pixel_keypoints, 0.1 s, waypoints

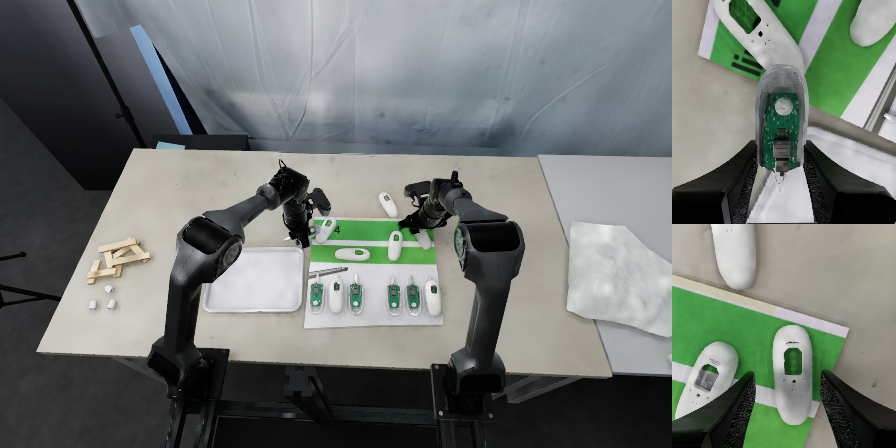R 242 12 1057, -4 39 92, 96 -24 14, 52. L -106 29 1028, -4 56 83, 36 78 -51, 37. Camera 931, -1 -55 -83

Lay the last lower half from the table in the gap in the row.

R597479499573511500599500500 L483500466479545474484523471
